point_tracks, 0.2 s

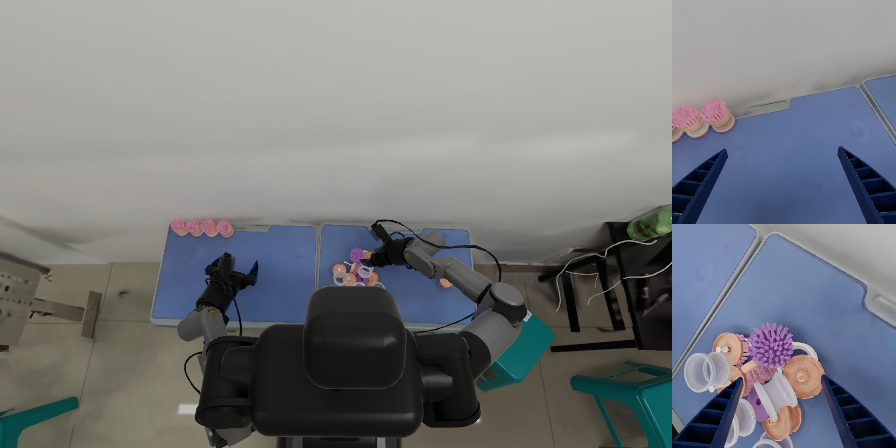R 124 118 1312, -49 12 86, 75 -44 49, 72. L -323 125 1219, 19 -55 81, 97 22 -8, 102. Camera 1364, -1 -36 -93
0: (390.3, 254.7, 1.209)
1: (360.9, 262.5, 1.290)
2: (378.7, 250.3, 1.335)
10: (225.1, 285.4, 1.122)
11: (257.9, 265.0, 1.214)
12: (223.5, 256.9, 1.224)

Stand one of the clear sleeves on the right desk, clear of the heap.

0: (388.0, 253.0, 1.210)
1: (358.8, 261.7, 1.290)
2: (376.5, 249.3, 1.336)
